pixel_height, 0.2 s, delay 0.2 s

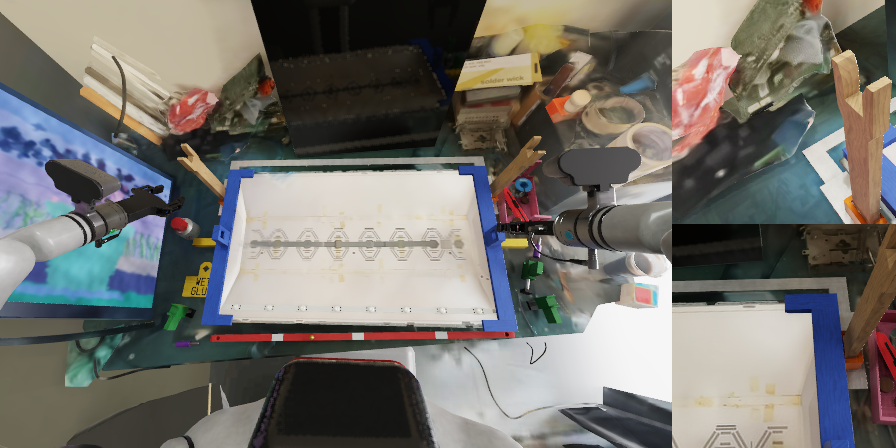R 332 548 187, 1 94 34, 100 0 -2, 53. L -435 570 292, 13 74 66, 85 25 -46, 50. Camera 750, -6 94 35, 100 6 0

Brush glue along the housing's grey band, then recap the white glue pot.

R518228202500500500501 L165197180486546529501
